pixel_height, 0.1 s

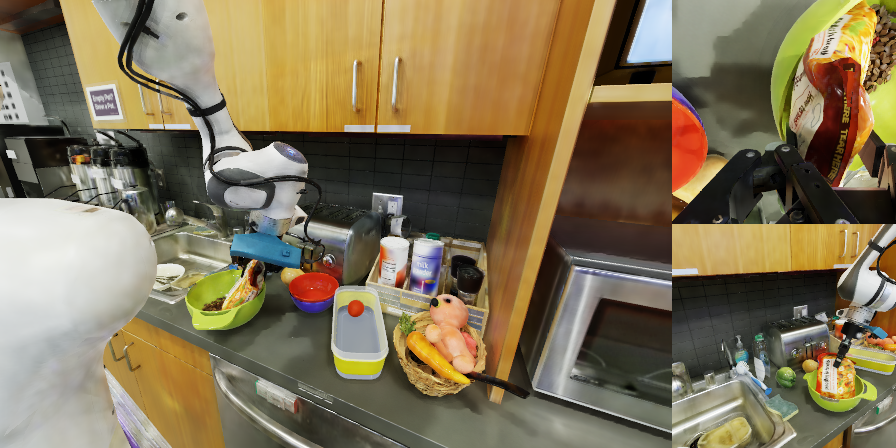R -203 343 593, -35 90 26, -93 -32 -16, 47. Camera 469, 0 33 95, 100 -1 0

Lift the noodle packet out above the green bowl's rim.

R254274130500500501459
